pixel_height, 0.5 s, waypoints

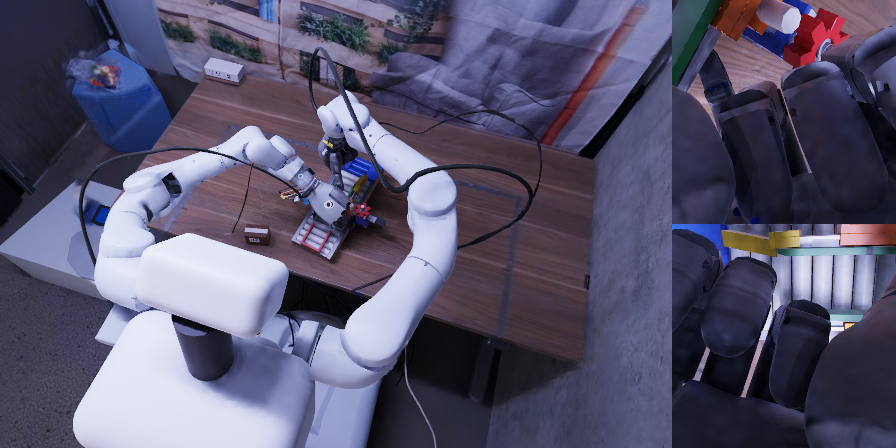R 14 1037 766, 42 83 -37, 12 -46 -88, 64, tips -58 -127 242, -54 -203 242, -19 -136 143, 4 -133 146, 21 -137 140. L 0 1136 703, 35 79 50, 85 -5 -52, 24, tips -80 149 215, -79 181 216, -35 142 113, -14 142 110, 7 145 107. Camera 1221, 0 86 51, 100 0 0

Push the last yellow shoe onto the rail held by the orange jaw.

R342181183500500500502t500500500i500501500m500500500 L336217104500500499503t500501500i500499500m500500500
